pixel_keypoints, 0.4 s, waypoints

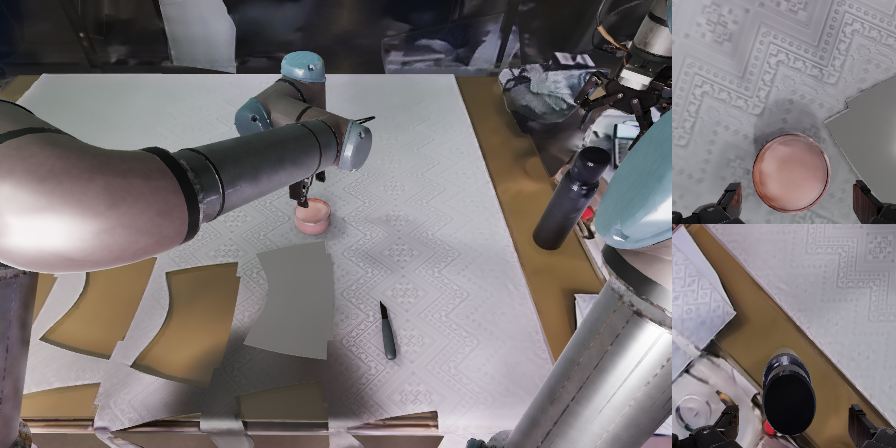R 504 -162 760, 0 66 75, -71 -53 47, 87. L -56 -70 936, 0 66 75, -40 69 -61, 88. Camera 760, 0 -66 -75

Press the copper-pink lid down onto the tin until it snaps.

done
